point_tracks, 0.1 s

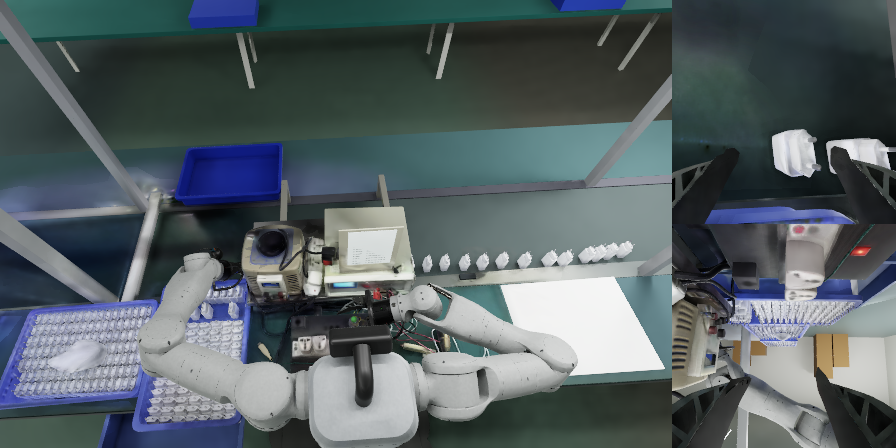R 14 289 1064, -92 27 29, 6 82 -57, 55. L -384 179 1374, 19 14 97, 96 -23 -15, 73. Camera 1303, -2 -57 -82
0: (379.2, 313.4, 1.029)
1: (339.8, 309.4, 1.085)
2: (341.6, 334.0, 1.042)
10: (220.2, 270.2, 1.257)
11: (247.1, 268.1, 1.367)
12: (224.8, 273.4, 1.381)

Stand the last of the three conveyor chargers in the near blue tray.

0: (379.2, 313.3, 1.029)
1: (339.8, 309.3, 1.085)
2: (341.6, 333.9, 1.043)
10: (222.2, 270.6, 1.270)
11: (244.0, 269.9, 1.383)
12: (231.2, 272.9, 1.391)
